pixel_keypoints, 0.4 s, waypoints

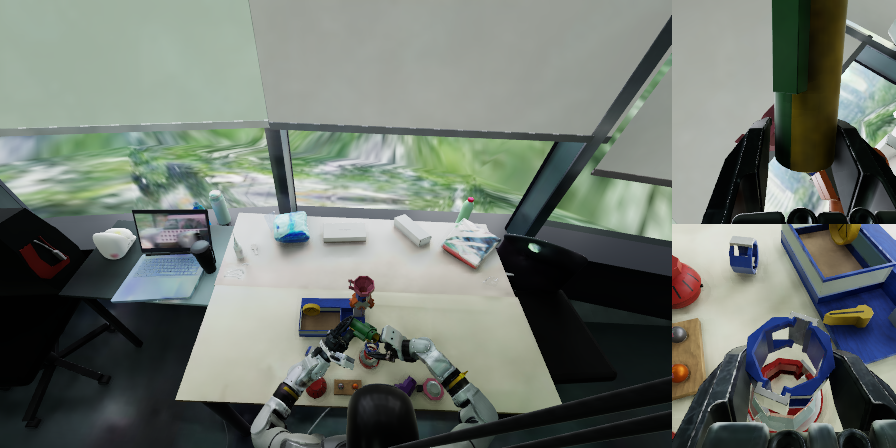R 111 380 927, -82 17 55, 31 -68 66, 40. L 56 275 850, 67 -74 3, 61 58 54, 29. Camera 1016, 0 -70 -71

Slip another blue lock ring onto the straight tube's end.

R614713410575688465578680434 L485688527523658527520652550
